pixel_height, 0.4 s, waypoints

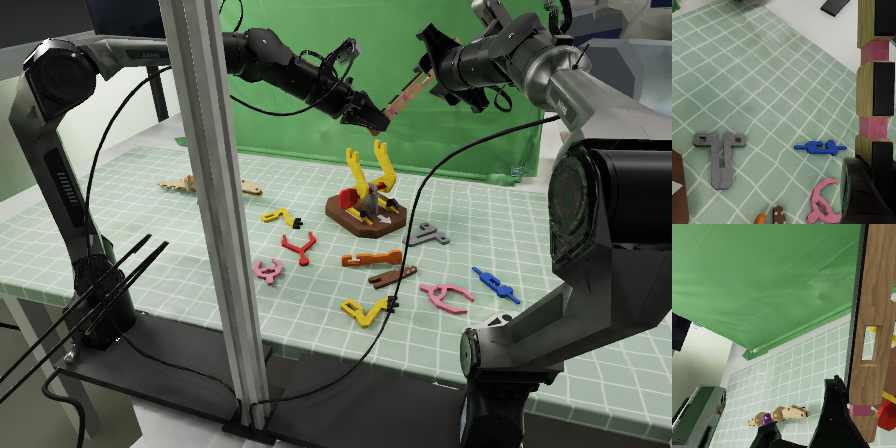R 148 165 696, -28 33 90, 67 74 -6, 39. L 74 240 700, 87 48 11, 29 -33 -90, 8. Camera 531, 0 54 84, 100 0 0

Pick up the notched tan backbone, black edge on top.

R430076366500500500499 L380116301501499497492
